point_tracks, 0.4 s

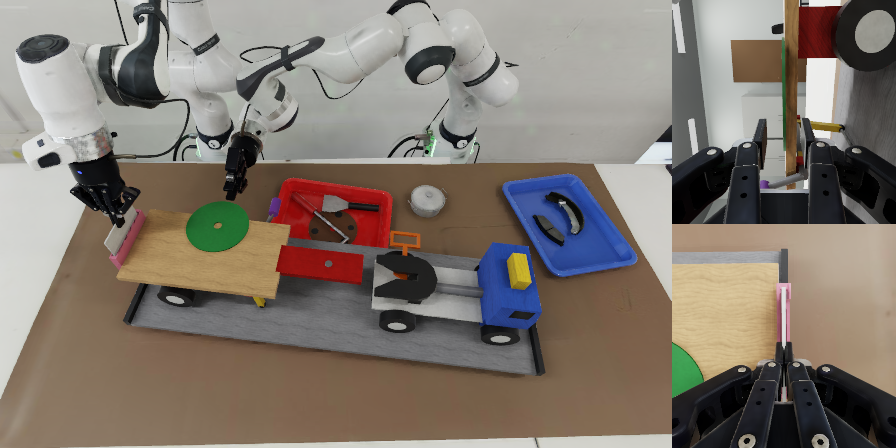R -446 -8 792, -6 74 68, -99 -12 4, 3. L -257 -78 939, -11 81 -58, -3 58 81, 30. Camera 907, 3 -58 -81
0: (97.0, 171.9, 0.711)
1: (123.7, 221.0, 0.792)
2: (112.7, 219.7, 0.793)
10: (242.3, 156.7, 1.008)
11: (232.1, 198.2, 0.959)
12: (228.1, 184.9, 0.918)

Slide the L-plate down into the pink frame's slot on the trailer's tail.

0: (97.4, 172.0, 0.711)
1: (132.6, 222.1, 0.791)
2: (104.4, 218.7, 0.793)
10: (239.0, 166.5, 0.988)
11: (228.3, 209.4, 0.938)
12: (224.0, 196.4, 0.898)
